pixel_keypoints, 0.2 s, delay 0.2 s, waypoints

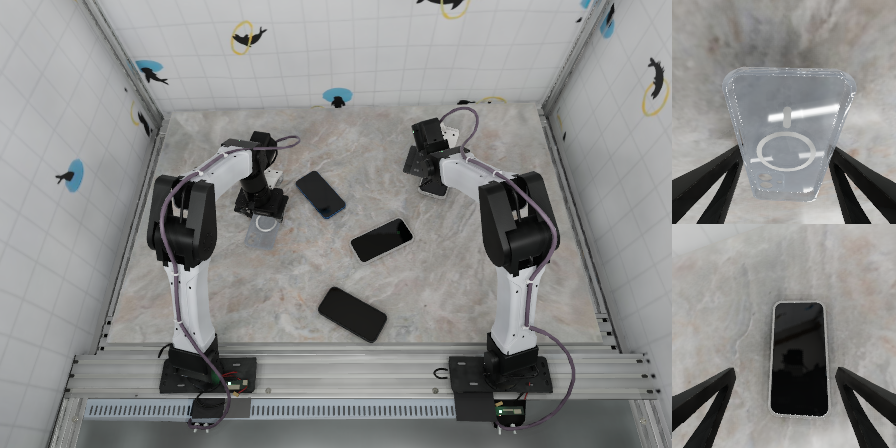R 249 -146 1090, 20 -12 97, 94 31 -16, 93. L -178 -19 1089, 5 51 86, 98 16 -15, 75. Camera 951, -5 -49 -87

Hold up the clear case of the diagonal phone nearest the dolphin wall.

R599416502576408503621428500 L420454502439501501420496495
